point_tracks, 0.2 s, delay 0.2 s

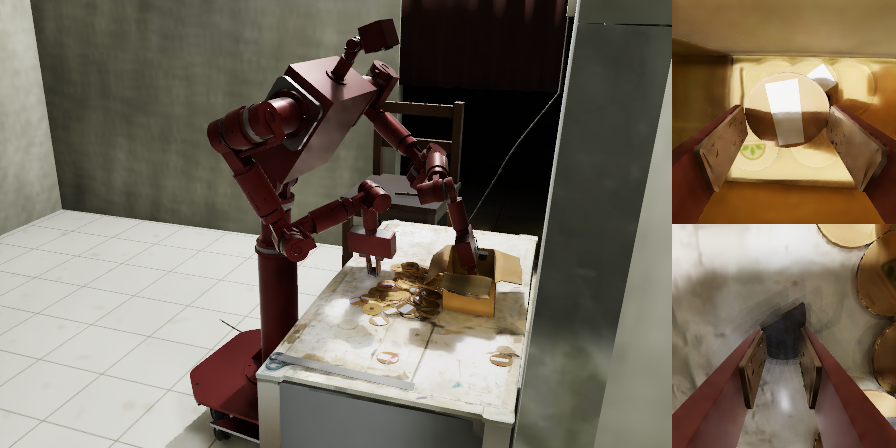R 119 142 1999, 10 85 52, 90 15 -41, 21. L 403 158 1866, 29 92 26, -22 33 -92, 55. Base. Head 0 70. Camera 841, 0 -94 -34
0: (371.5, 237.4, 1.937)
1: (368.1, 268.5, 2.008)
2: (380.2, 270.8, 1.991)
10: (464.7, 240.7, 1.834)
11: (474.4, 283.7, 1.832)
12: (474.9, 273.2, 1.900)
base: (0.000, 0.000, 0.000)
head: (0.001, 1.220)

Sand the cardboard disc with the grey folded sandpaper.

0: (371.8, 238.4, 1.940)
1: (371.3, 270.2, 2.006)
2: (377.2, 271.4, 1.998)
10: (464.0, 246.3, 1.840)
11: (473.5, 289.1, 1.839)
12: (474.0, 278.7, 1.905)
head: (0.000, 1.219)
